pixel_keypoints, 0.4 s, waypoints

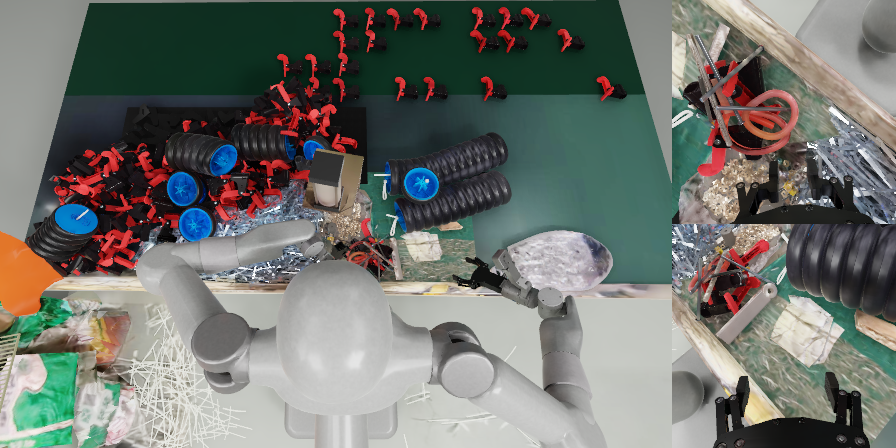R 403 143 1155, -67 -29 68, 65 -67 35, 71. L 12 109 1164, 36 28 89, -72 69 8, 26. Camera 1281, -1 -30 -95

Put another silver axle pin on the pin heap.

R663590500619583500634553500 L525540483525555491541548486
